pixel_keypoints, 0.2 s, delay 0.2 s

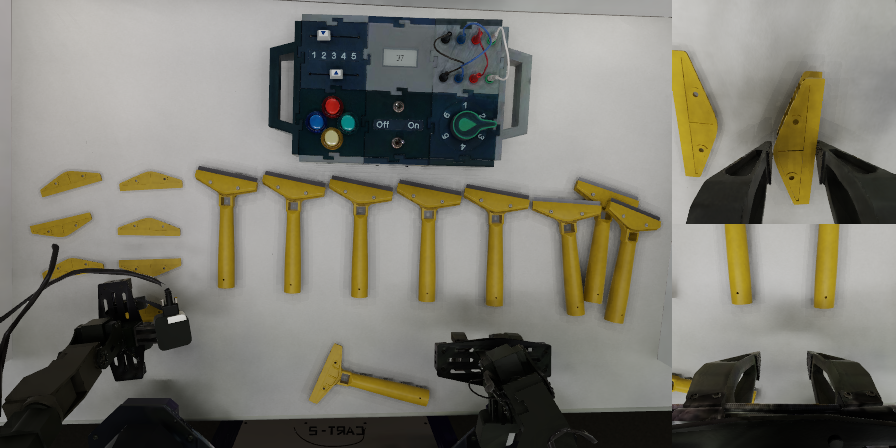R 211 175 777, 0 -7 100, 100 2 0, 44. L -322 152 862, 1 -10 99, 10 99 10, 29. Camera 875, -1 8 -100

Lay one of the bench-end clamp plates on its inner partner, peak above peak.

R664713500616671500661673500 L282667514314651511311618513
